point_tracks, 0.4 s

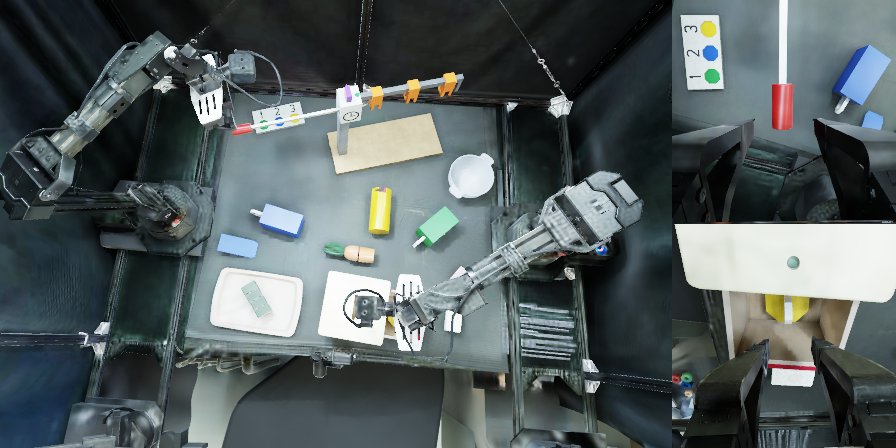R 156 206 907, 0 27 96, 6 -96 27, 33. L -228 -232 869, 29 27 92, 22 92 -33, 43. Camera 1054, 0 -27 -96
0: (415.0, 311.7, 0.792)
1: (404.6, 326.7, 0.900)
2: (404.9, 302.9, 0.914)
10: (197.6, 84.3, 0.758)
11: (233.0, 129.1, 0.858)
12: (229.2, 105.0, 0.879)

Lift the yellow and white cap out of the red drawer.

0: (411.2, 312.1, 0.825)
1: (401.5, 325.3, 0.934)
2: (402.0, 304.2, 0.947)
10: (197.8, 84.4, 0.758)
11: (233.0, 129.4, 0.858)
12: (229.1, 104.8, 0.880)
